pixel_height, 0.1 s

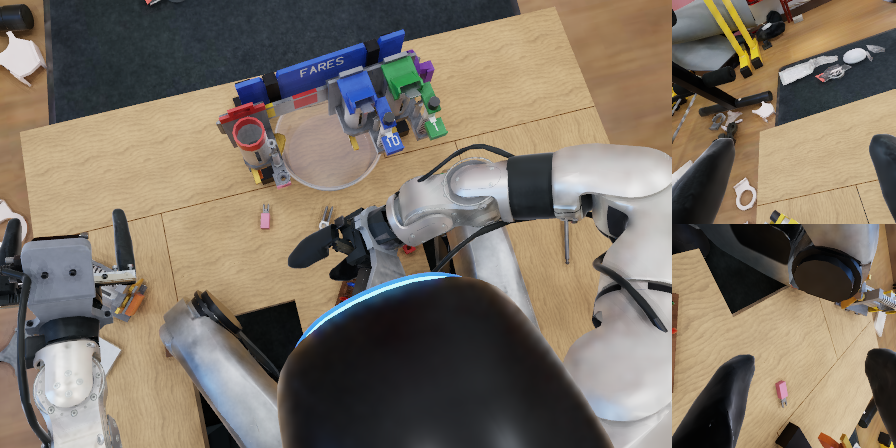R -23 628 94, -71 66 -27, -71 -68 18, 61. L -276 516 115, -27 26 93, 91 39 15, 84. Camera 942, 0 97 22, 100 0 0

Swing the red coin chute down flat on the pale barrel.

R330263292512487487501 L063228427500498502501
